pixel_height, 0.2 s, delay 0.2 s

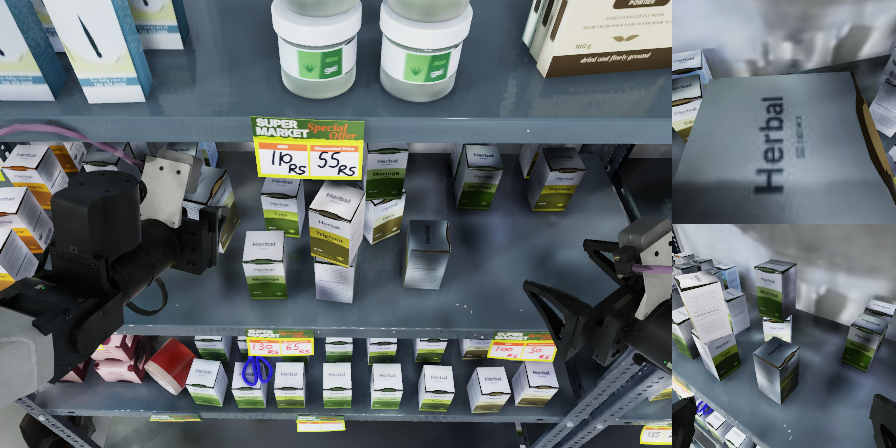R 245 450 306, -55 22 81, 83 0 56, 90. L -169 479 416, 28 42 87, 96 -2 -30, 54. Camera 672, 0 77 63, 100 0 0

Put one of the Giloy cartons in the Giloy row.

R566270222 L180222150501515502490
